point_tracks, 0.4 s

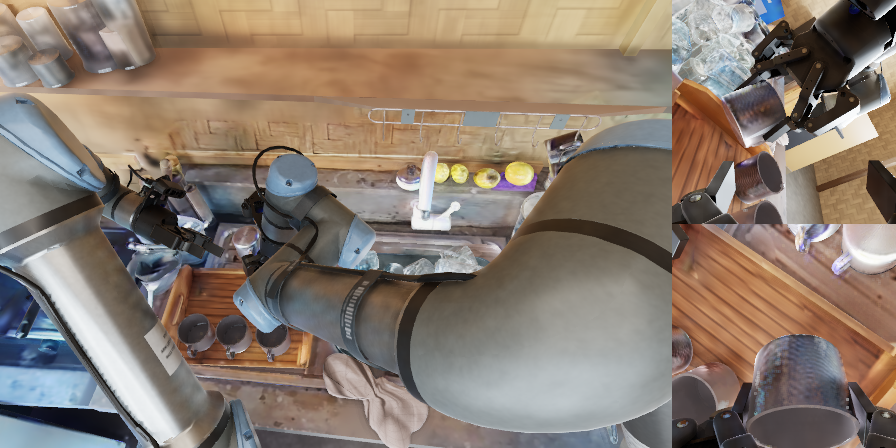R -131 106 846, -22 59 78, 84 -29 46, 65. L -248 61 816, 89 44 -12, -11 -6 -99, 88. Camera 870, -5 -58 -82
0: (280.0, 242.9, 0.753)
1: (255.1, 281.7, 0.826)
2: (291.8, 267.5, 0.865)
10: (164.7, 228.2, 0.831)
11: (202.4, 254.7, 0.763)
12: (224.4, 253.7, 0.869)

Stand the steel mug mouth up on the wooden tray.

0: (269.5, 236.5, 0.779)
1: (262.9, 281.8, 0.849)
2: (288.1, 273.9, 0.866)
10: (164.9, 228.2, 0.831)
11: (202.5, 254.8, 0.763)
12: (224.5, 253.8, 0.869)
